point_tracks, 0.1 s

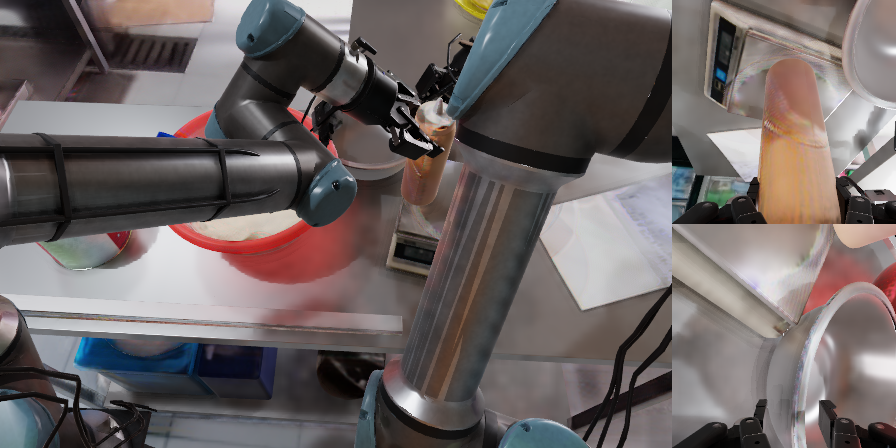R 172 -224 953, -62 53 57, -75 -18 -64, 46. L 145 -136 722, 74 29 60, -9 -85 53, 58. Camera 781, -1 -53 -85
0: (467.7, 70.1, 0.885)
1: (431.3, 118.2, 0.975)
2: (410.6, 107.3, 0.932)
10: (376.6, 99.6, 0.650)
11: (426.0, 116.5, 0.743)
12: (436.2, 154.8, 0.701)

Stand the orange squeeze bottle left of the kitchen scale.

0: (467.7, 70.1, 0.885)
1: (431.3, 118.3, 0.974)
2: (410.6, 107.3, 0.932)
10: (306.4, 120.2, 0.663)
11: (365.3, 143.4, 0.746)
12: (368.5, 162.4, 0.725)
